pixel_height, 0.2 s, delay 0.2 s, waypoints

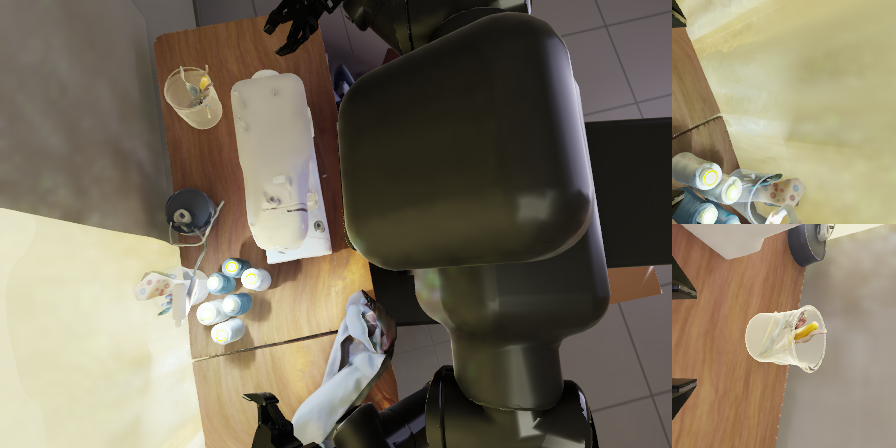R -155 799 587, -76 52 -39, -46 -1 89, 60. L -181 673 -261, -80 58 18, 22 0 97, 107. Camera 942, 0 99 15, 100 0 0

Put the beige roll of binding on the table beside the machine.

R314062133497514506496
